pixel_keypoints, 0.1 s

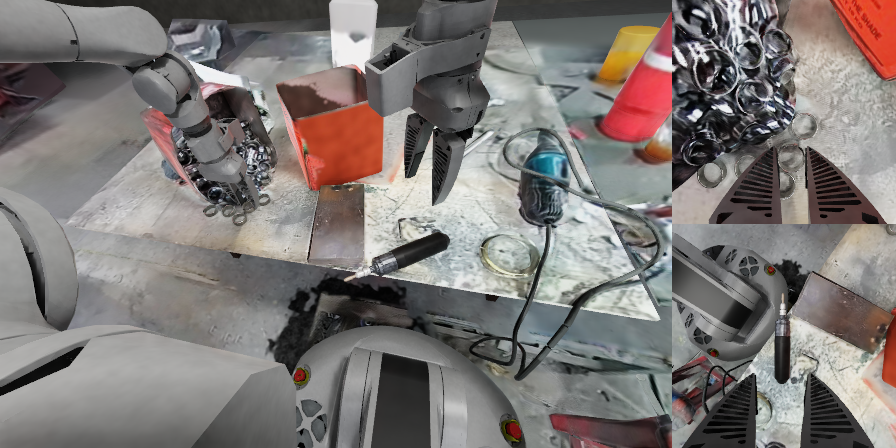R 144 -67 440, 11 65 75, -38 -67 63, 65. L -238 -59 736, 14 55 82, 96 14 -26, 36. Base. Head 15 50. Camera 520, -10 -65 -75

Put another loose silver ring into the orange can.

R601333500605464496572417503 L387405455416457464402453462 B500500500
